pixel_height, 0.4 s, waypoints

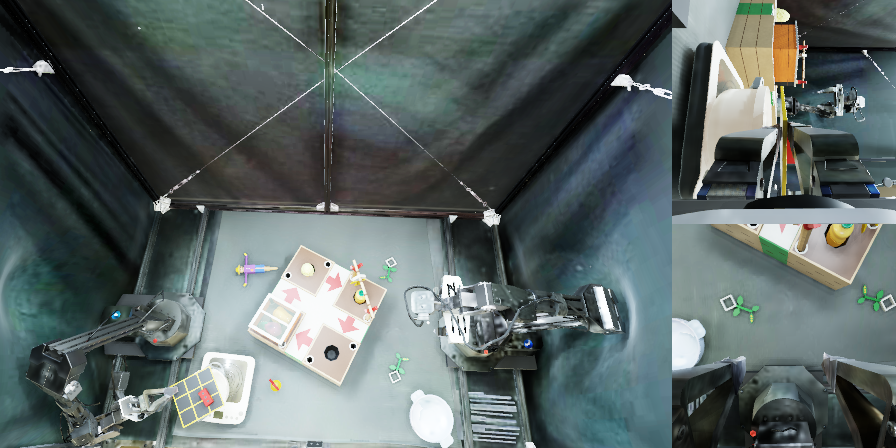R 276 960 208, -22 97 2, 3 -2 100, 59. L -403 1132 45, 87 0 49, -1 -100 1, 3. Camera 1244, 2 90 43, 100 -3 0

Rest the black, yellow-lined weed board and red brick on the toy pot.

R437317284500500500501 L175392104501500500497
